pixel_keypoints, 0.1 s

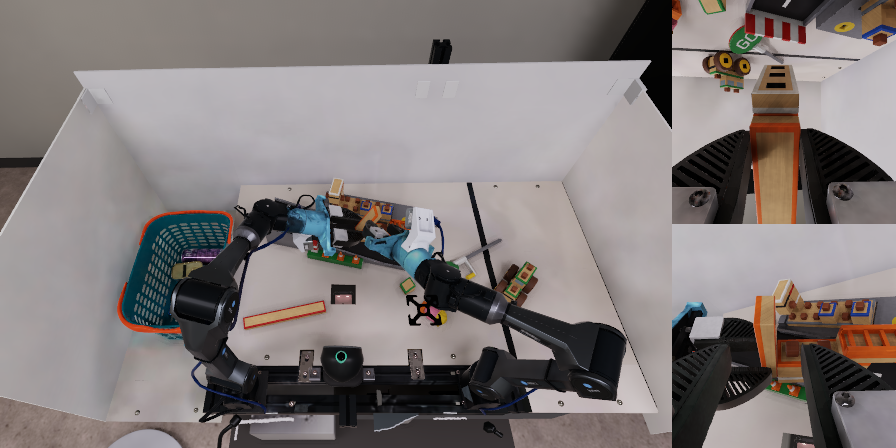R 105 9 885, -37 -43 82, 88 12 46, 49. L 57 11 953, 89 11 45, -17 -82 55, 31. Camera 1006, -2 -56 -83

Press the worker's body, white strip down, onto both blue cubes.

R568538515528498512555503515 L479498500521501491524511509
